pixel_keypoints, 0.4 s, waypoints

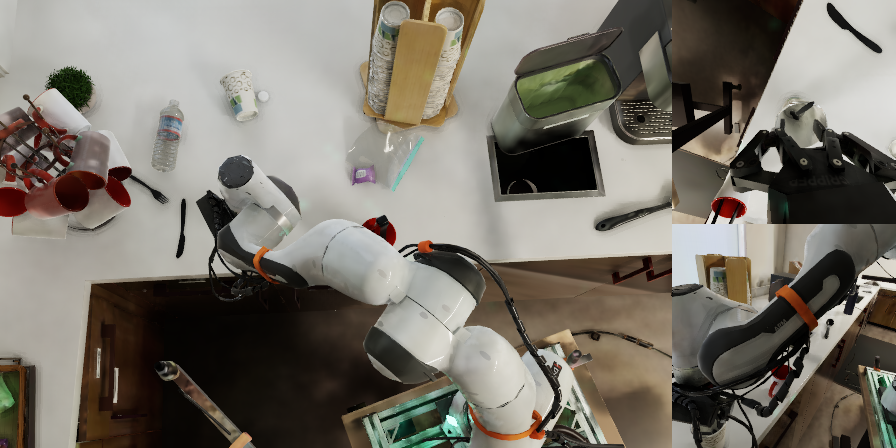R -183 1 1470, 1 29 96, -48 -84 26, 51. Camera 1517, 0 -28 -96

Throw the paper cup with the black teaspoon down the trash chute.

R417478502429517503417485501
